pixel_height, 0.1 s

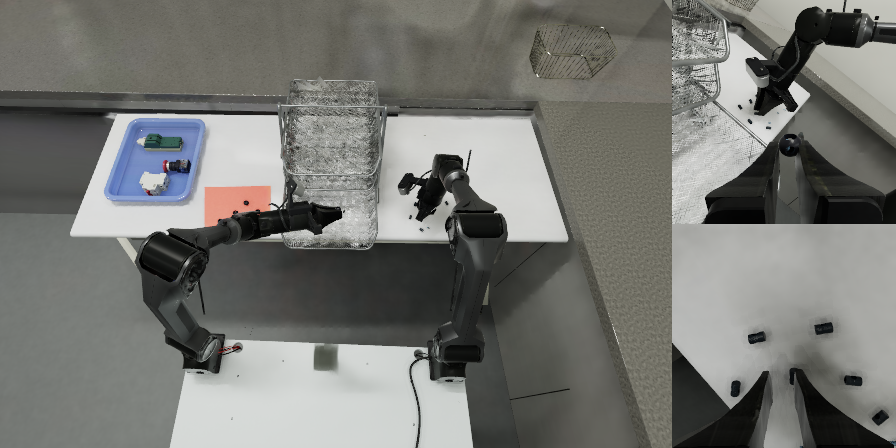R 263 949 560, -6 100 -2, 51 5 86, 16. L 4 799 467, 94 19 27, 33 -56 -76, 14. Camera 978, 0 88 48, 100 0 0

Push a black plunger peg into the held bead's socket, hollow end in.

R427210030504498494501 L336213180500500500486
